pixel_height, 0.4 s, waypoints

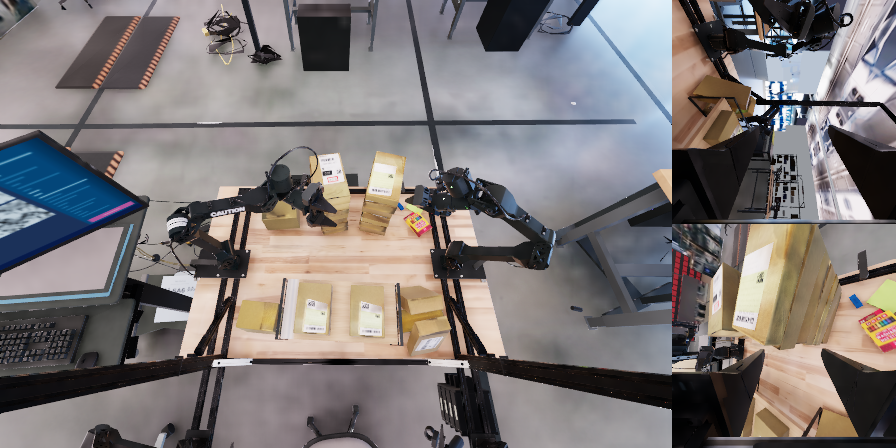R 262 734 426, -60 71 37, 78 62 8, 66. L -14 663 335, 86 2 -50, 2 -100 1, 79. Camera 1051, -1 90 43, 100 1 0

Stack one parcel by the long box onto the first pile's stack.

R421239283508442469509 L333218388500500500501
